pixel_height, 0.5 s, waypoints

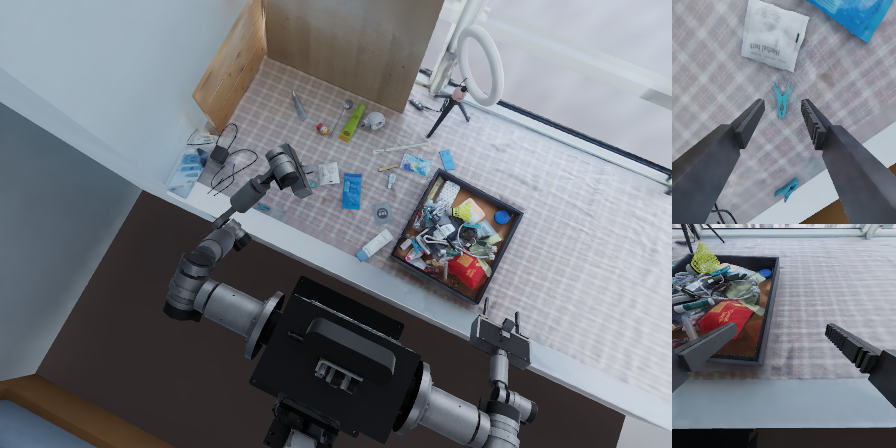R 507 1273 1, 34 62 71, 90 0 -44, 92. L -103 1334 427, 20 98 8, 38 0 -92, 38. Camera 1408, 0 98 20, 100 0 0

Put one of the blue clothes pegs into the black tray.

R502308135500500500500 L307182060500504501500
